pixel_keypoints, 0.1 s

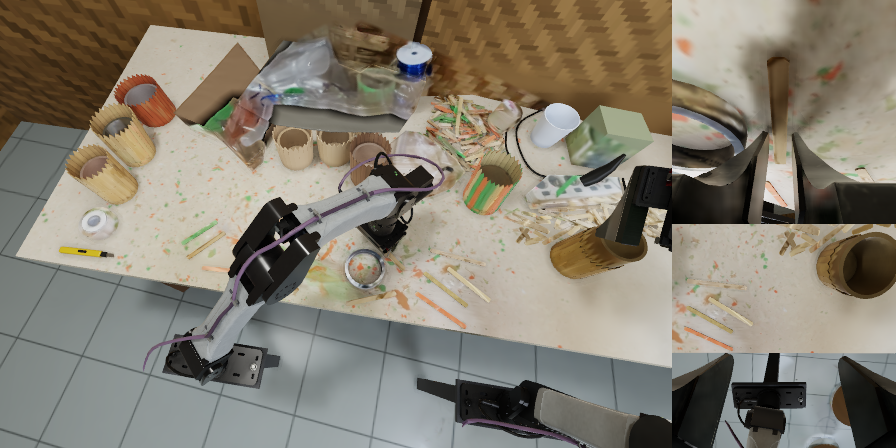R 443 14 469, 9 -11 99, 98 16 -8, 87. L 122 61 770, 0 41 91, 75 -60 27, 18. Camera 747, 0 -39 -92

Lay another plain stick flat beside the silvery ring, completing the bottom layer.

R876537500 L560499453556525459547537461
